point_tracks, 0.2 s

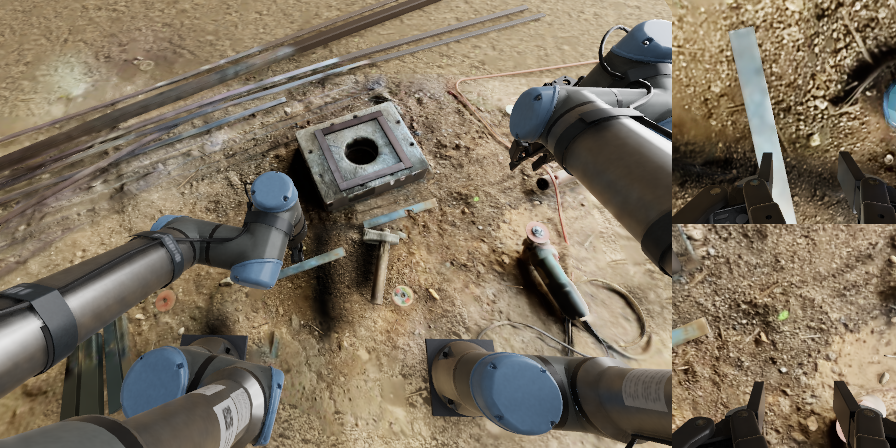R 457 -142 687, 1 37 93, 100 3 -2, 49. L -103 59 765, 0 38 93, -20 -91 37, 47. Camera 820, -1 -37 -93
0: (560.0, 132.3, 0.576)
1: (510.0, 165.3, 0.688)
2: (538.7, 166.0, 0.687)
10: (291.0, 230.2, 0.654)
11: (295.9, 234.5, 0.777)
12: (299.6, 257.8, 0.752)

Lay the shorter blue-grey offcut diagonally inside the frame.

0: (560.2, 132.3, 0.576)
1: (510.1, 165.2, 0.688)
2: (538.8, 166.0, 0.686)
10: (287.6, 245.1, 0.651)
11: (291.5, 247.4, 0.774)
12: (298.2, 270.6, 0.750)
